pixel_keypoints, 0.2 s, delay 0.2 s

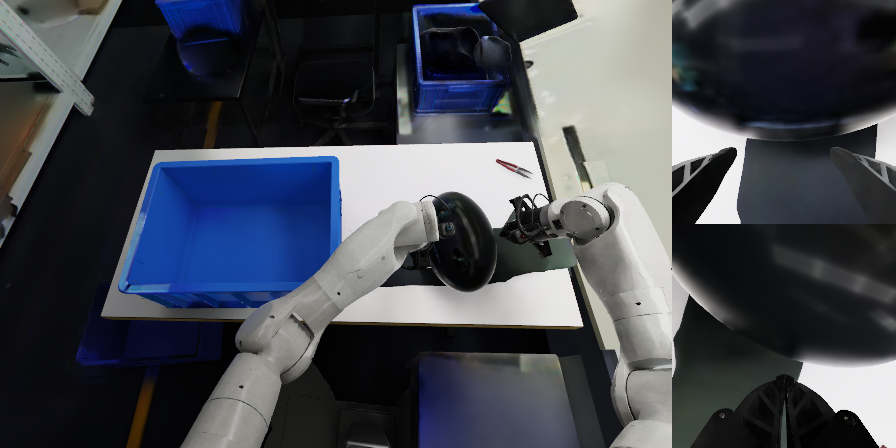R 425 25 839, -20 22 96, -43 -90 11, 0. L 212 46 850, 33 20 92, 9 97 -24, 82. Camera 874, -8 -43 -90

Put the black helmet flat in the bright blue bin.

R692510536659529531656518531 L584522534591562530585504529
